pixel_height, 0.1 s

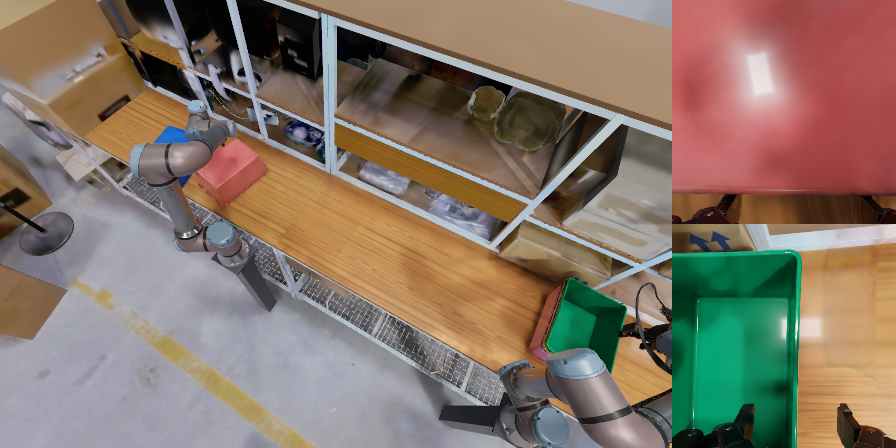R 1064 1233 200, -5 100 7, 83 8 -55, 68. L -641 1359 1190, 0 100 -1, -67 -1 -75, 88. Camera 1479, 0 88 48, 100 0 0

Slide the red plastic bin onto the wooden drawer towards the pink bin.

R632341245500500500501 L220155119500498500500
